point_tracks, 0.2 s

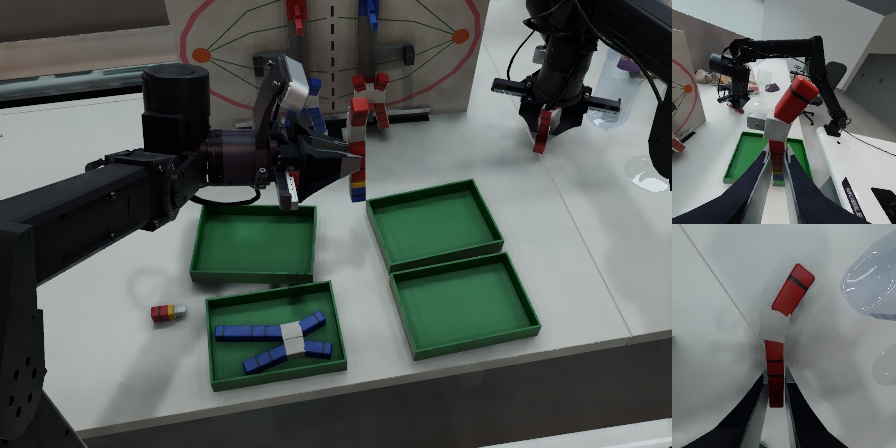R 306 -136 965, 5 53 85, 95 24 -20, 15. L 16 -70 682, 98 -4 19, 17 61 -77, 16. Camera 715, 0 -61 -79
0: (562.7, 73.5, 0.863)
1: (530.6, 129.7, 0.969)
2: (554.9, 134.8, 0.961)
10: (235.2, 159.1, 0.659)
11: (354.6, 166.4, 0.668)
12: (348.0, 148.1, 0.696)

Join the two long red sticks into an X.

0: (562.6, 64.7, 0.820)
1: (533.9, 125.3, 0.924)
2: (548.2, 128.4, 0.920)
10: (233.0, 164.4, 0.658)
11: (351.0, 168.0, 0.673)
12: (347.4, 157.8, 0.689)
